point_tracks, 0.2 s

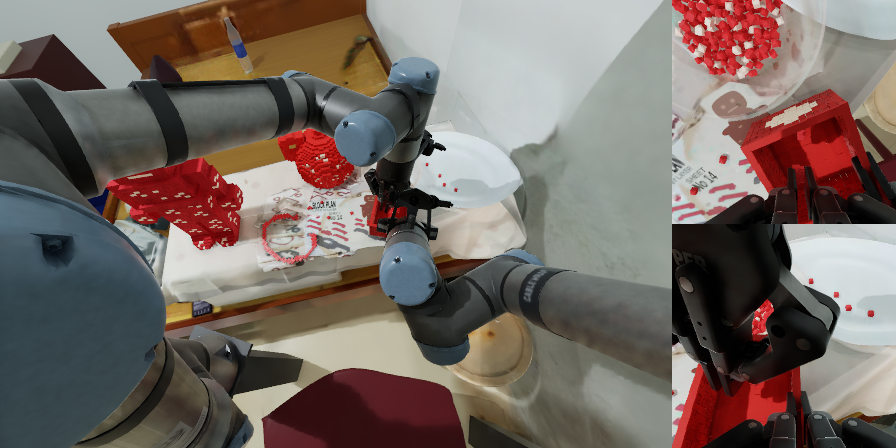R 171 -8 645, 25 -25 94, 96 16 -21, 7. L 123 -43 653, 1 60 80, 77 51 -39, 10. Camera 654, -14 -46 -88
0: (406.6, 235.2, 0.532)
1: (400.9, 219.9, 0.648)
2: (412.1, 221.6, 0.642)
10: (394.0, 169.4, 0.557)
11: (391.1, 209.6, 0.647)
12: (380.7, 203.6, 0.659)

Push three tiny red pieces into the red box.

0: (406.6, 235.2, 0.532)
1: (402.3, 220.1, 0.647)
2: (410.7, 221.3, 0.643)
10: (394.7, 176.7, 0.576)
11: (390.0, 213.9, 0.668)
12: (383.3, 210.0, 0.676)
